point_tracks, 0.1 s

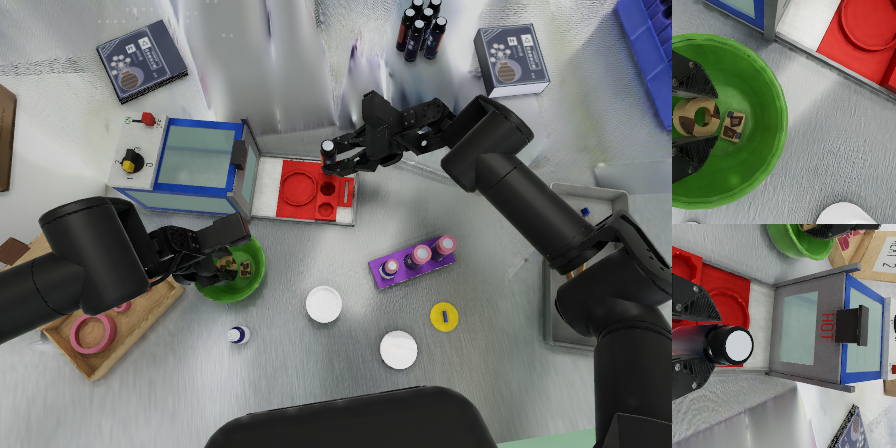R -15 -136 791, -79 17 59, -1 -96 27, 30. L -219 82 774, 20 19 96, 36 90 -25, 35. Camera 830, 0 -27 -96
0: (378.4, 140.9, 0.720)
1: (328.8, 169.3, 0.784)
2: (328.8, 147.3, 0.797)
10: (194.9, 258.7, 0.658)
11: (231.6, 277.4, 0.767)
12: (223.7, 252.1, 0.780)

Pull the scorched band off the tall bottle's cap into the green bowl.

0: (377.7, 138.6, 0.728)
1: (328.4, 160.2, 0.795)
2: (328.5, 151.5, 0.801)
10: (198.0, 260.7, 0.670)
11: (231.2, 271.1, 0.783)
12: (228.4, 262.1, 0.788)
